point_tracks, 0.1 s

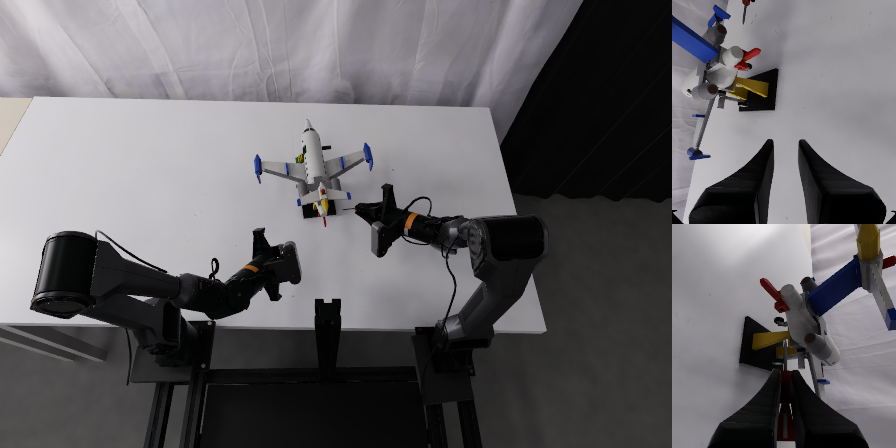R 63 -34 930, -79 -28 55, -6 -85 -52, 9. L -122 66 883, 33 -32 89, 18 94 28, 20. Camera 918, 2 -49 -87
0: (405.8, 223.6, 0.864)
1: (362.0, 215.0, 0.937)
2: (361.7, 204.7, 0.922)
10: (256.1, 275.5, 0.776)
11: (284.9, 260.5, 0.888)
12: (281.1, 244.4, 0.877)

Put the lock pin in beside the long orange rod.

0: (399.5, 224.9, 0.866)
1: (356.2, 214.7, 0.936)
2: (356.0, 207.5, 0.926)
10: (256.2, 275.5, 0.776)
11: (285.0, 260.7, 0.888)
12: (281.1, 244.3, 0.877)
